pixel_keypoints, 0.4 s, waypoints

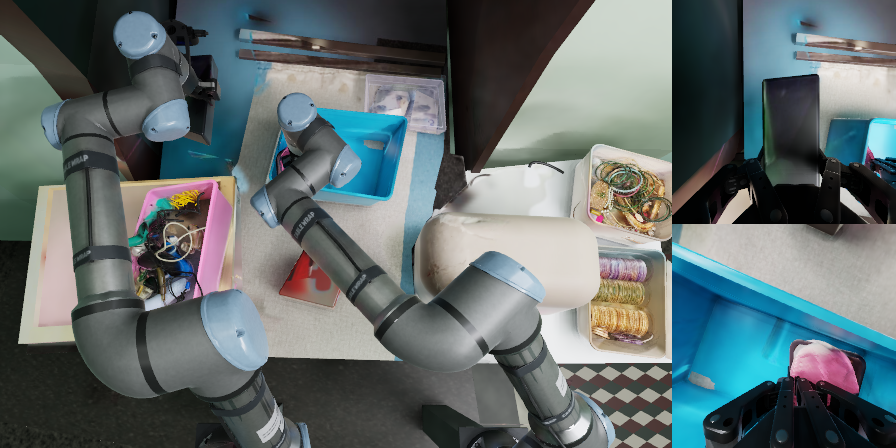R -63 -143 1219, 4 23 97, -97 23 -1, 4. L -311 -274 1068, 0 8 100, 100 2 0, 68. Camera 1207, 0 -23 -97

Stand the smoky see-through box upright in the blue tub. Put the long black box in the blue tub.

R471390500482414500469419500 L343286500371317500350316500
